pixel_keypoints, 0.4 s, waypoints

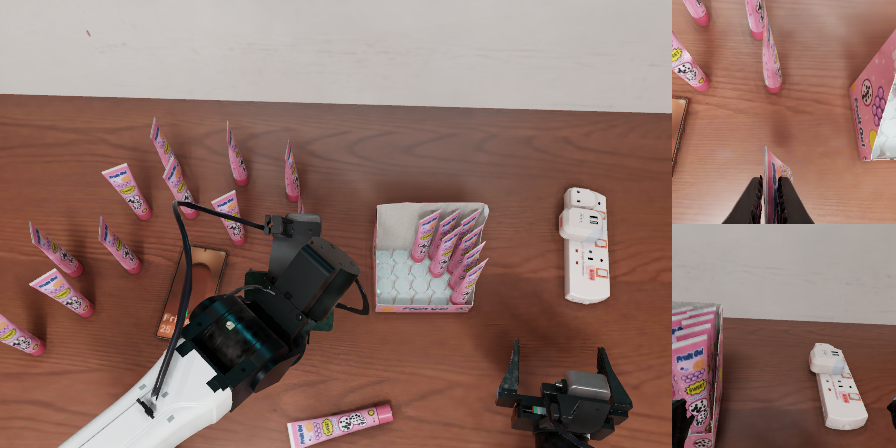R 272 161 680, 16 -86 49, 98 7 -20, 96. L -52 67 710, 4 -23 97, 100 7 -3, 6. Camera 878, 0 -44 -90

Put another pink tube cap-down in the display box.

R724849500671688500770704500 L498617480537581473524568478
